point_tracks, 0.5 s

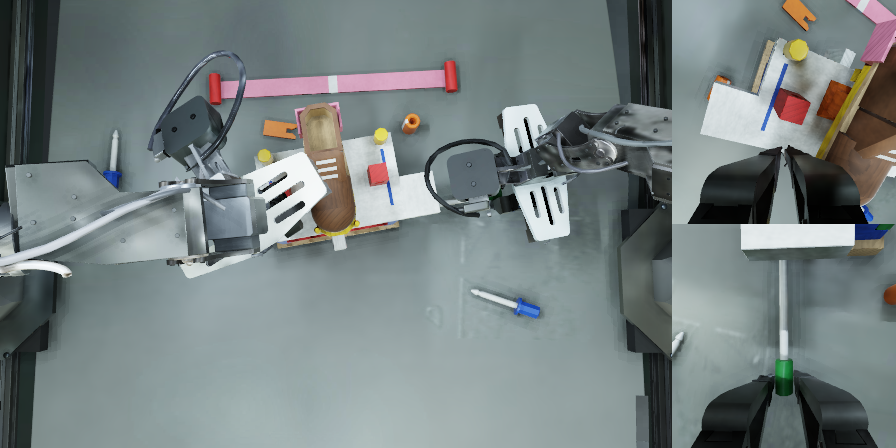R 202 -40 678, -24 18 95, -18 -97 14, 15. L -55 -2 569, 18 -3 98, 84 -52 -18, 0. Camera 714, -1 -7 -100
0: (551.0, 166.4, 0.563)
1: (495.8, 206.3, 0.675)
2: (489.8, 180.1, 0.680)
10: (246.8, 226.2, 0.451)
11: (293.3, 217.3, 0.567)
12: (278.1, 226.8, 0.571)

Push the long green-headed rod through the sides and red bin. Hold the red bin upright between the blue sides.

0: (551.2, 166.6, 0.563)
1: (494.7, 200.8, 0.676)
2: (491.3, 185.8, 0.679)
10: (253.6, 228.3, 0.477)
11: (293.6, 220.4, 0.594)
12: (279.0, 229.5, 0.597)
